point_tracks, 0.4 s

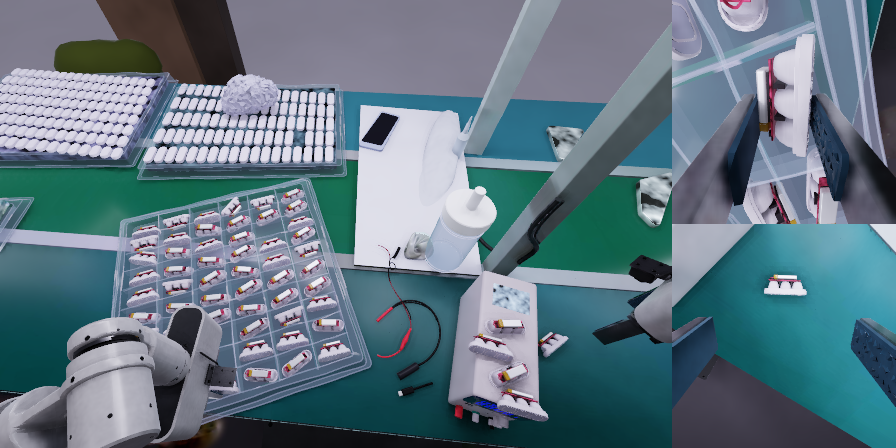R 418 138 445, 0 56 83, 85 -44 29, 78. L -212 287 551, 1 56 83, -4 83 -56, 28. Camera 635, -1 -56 -83
0: (706.4, 286.8, 0.346)
1: (604.0, 337.5, 0.431)
2: (642.6, 301.4, 0.460)
10: (191.0, 373.4, 0.452)
11: (214.4, 399.1, 0.538)
12: (221.1, 369.4, 0.565)

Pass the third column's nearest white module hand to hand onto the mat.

0: (719.9, 283.1, 0.334)
1: (611.5, 335.8, 0.419)
2: (651.0, 299.1, 0.448)
10: (191.1, 373.6, 0.452)
11: (216.1, 392.1, 0.544)
12: (219.7, 376.0, 0.558)
